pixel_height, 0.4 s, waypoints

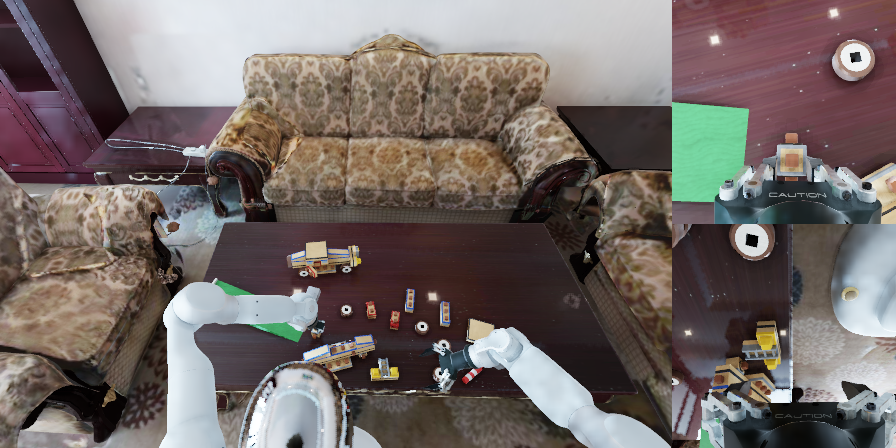R 243 1111 430, -71 71 3, -5 0 -100, 100. L -107 1223 637, 8 97 24, 95 -1 -31, 31. Camera 1262, -2 71 70, 100 3 0

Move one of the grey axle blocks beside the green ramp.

R421372150500500500501 L316330033500500500469
